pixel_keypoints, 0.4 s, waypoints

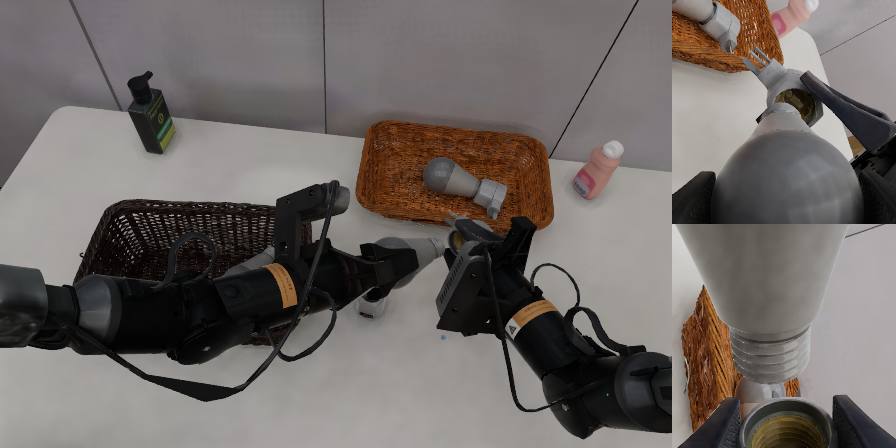R 151 22 614, -35 -60 72, 22 -80 -56, 38. L 57 42 555, 82 -17 55, 53 -15 -83, 58. Camera 675, 0 -56 -83

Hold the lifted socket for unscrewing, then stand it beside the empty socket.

R683630500618534482624516517 L459595500573553504532560496
